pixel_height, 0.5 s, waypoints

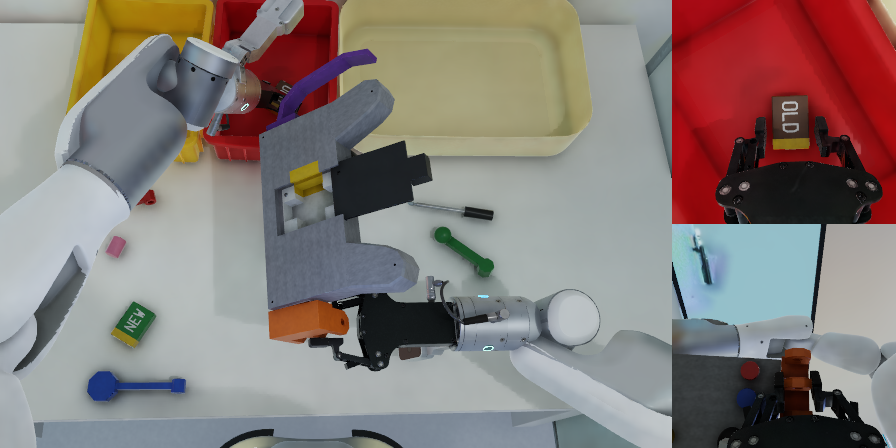R 10 661 148, -99 -10 -5, 4 7 -100, 24. L -57 821 524, 29 83 49, 86 0 -51, 44. Camera 857, 3 93 37, 100 -3 0

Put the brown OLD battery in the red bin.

R324327195500500500476 L276081073500500500504
